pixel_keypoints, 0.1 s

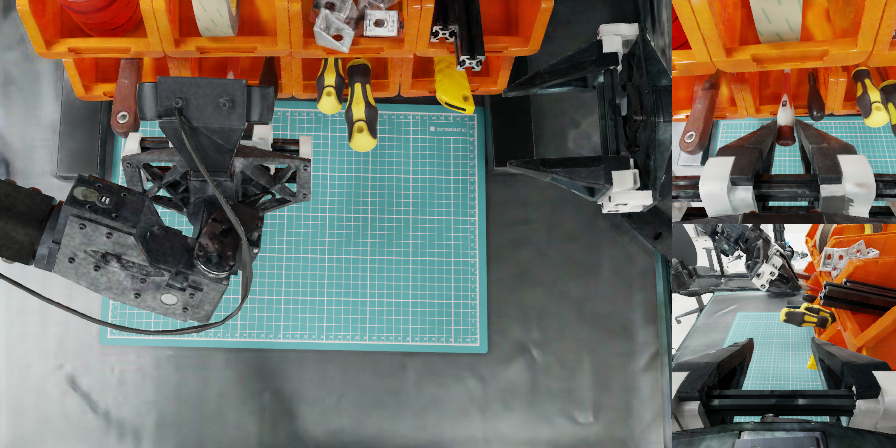R 161 -84 559, -99 4 16, -1 -99 16, 60. L -98 -99 607, -3 -68 73, 100 1 5, 17. Camera 780, 2 -16 -99

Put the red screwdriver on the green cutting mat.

R838339500691421500685286500 L372554430401406439377406442
